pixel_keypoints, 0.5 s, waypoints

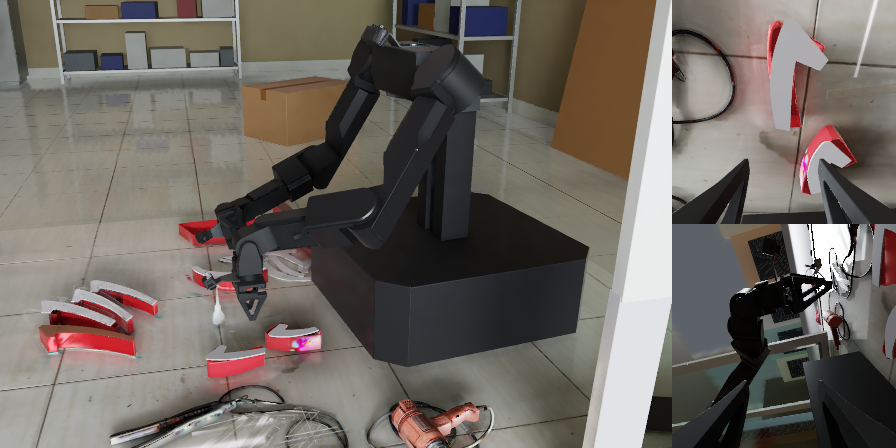R -254 34 1777, 35 32 -88, 23 88 41, 54. L -203 205 1583, 1 94 35, -29 -33 90, 54. Base. Camera 892, 0 -94 -34

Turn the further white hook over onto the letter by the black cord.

done
